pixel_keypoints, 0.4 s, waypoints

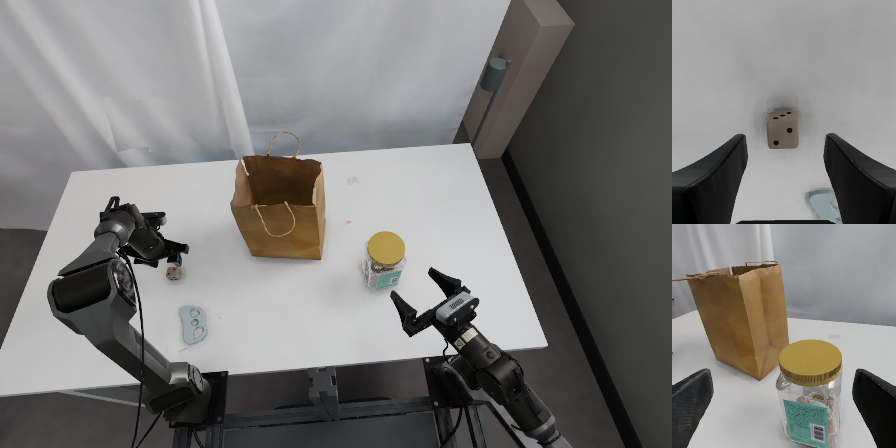R 166 129 745, -56 -62 55, 83 -40 39, 100. L -453 100 944, 2 51 86, 100 -4 0, 57. Camera 923, -2 -52 -85

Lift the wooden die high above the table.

L317539542349568534325571535
